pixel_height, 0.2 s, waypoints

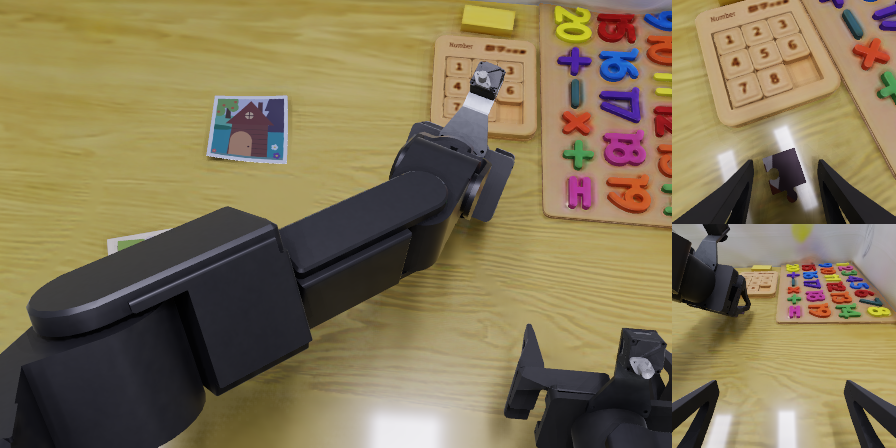R 218 682 262, 6 36 93, 100 3 -8, 100. L 135 738 483, 29 76 59, 90 0 -44, 50. Camera 760, 0 87 49, 100 0 0

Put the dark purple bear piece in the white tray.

R589344078500500500501 L462169015500500500501
